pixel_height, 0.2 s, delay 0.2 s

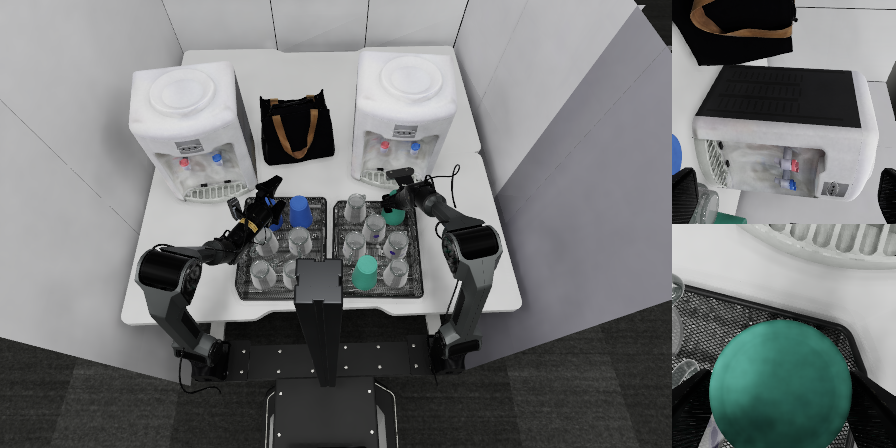R 202 991 605, -8 90 42, 98 -1 21, 68. L -151 876 566, 50 11 86, 3 -99 11, 99. Camera 1091, 1 88 47, 100 -1 0

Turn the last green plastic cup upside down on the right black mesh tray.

R400196143500500500518 L279192215500500500501
